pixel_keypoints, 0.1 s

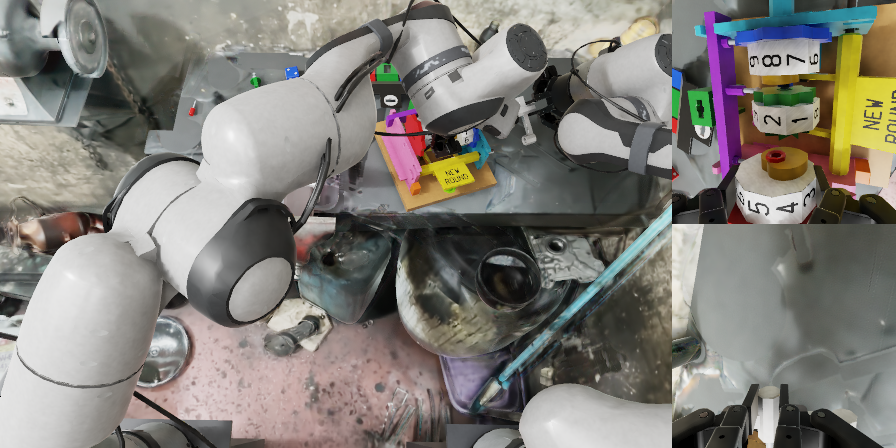R 424 -251 1018, -17 -3 98, 30 95 8, 20. L 177 -183 947, -20 13 97, 29 95 -7, 63. Camera 922, 1 -39 -92

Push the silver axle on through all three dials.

R732306500694320501697333499 L611337510591382512585353508
